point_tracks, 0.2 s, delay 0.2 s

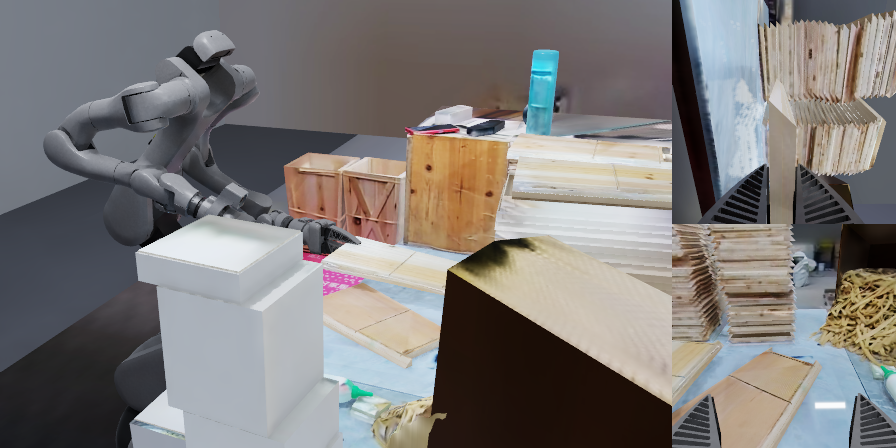R -115 70 1677, 88 45 -16, -33 34 -88, 119. L 57 68 2035, 78 22 -59, 0 -94 -34, 22. Camera 833, 0 -94 -34
0: (245.1, 230.6, 1.696)
1: (298.9, 242.4, 1.738)
2: (276.3, 264.3, 1.616)
10: (324.0, 237.7, 2.106)
11: (355.6, 240.4, 2.028)
12: (355.4, 253.8, 2.042)

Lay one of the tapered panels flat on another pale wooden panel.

10: (318.9, 243.4, 2.066)
11: (345.3, 252.1, 1.976)
12: (345.3, 258.6, 1.983)
